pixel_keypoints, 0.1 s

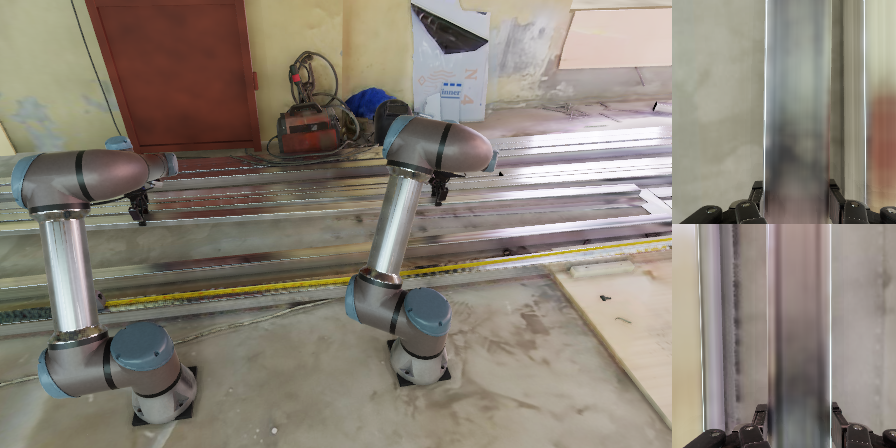R 390 -94 1628, 0 78 62, 10 62 -78, 51. L -709 -19 1548, 1 79 61, -10 -61 79, 51. Camera 1003, 0 -78 -62

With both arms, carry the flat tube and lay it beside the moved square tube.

R604425500599461490601467510 L300450499312487489309494510
